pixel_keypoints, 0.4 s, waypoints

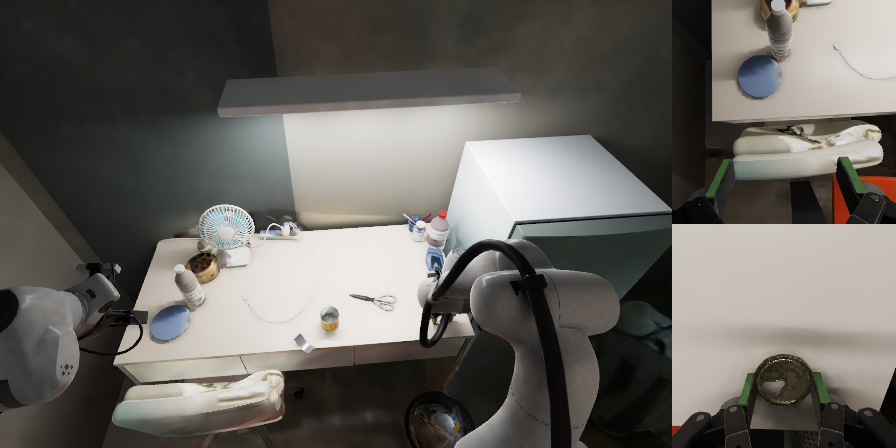R 368 331 1225, 2 72 69, 99 -13 10, 52. L -498 227 833, -2 29 96, 100 -4 3, 91. Camera 1866, -2 -71 -71

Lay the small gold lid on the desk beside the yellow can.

R611599467596632469612628468
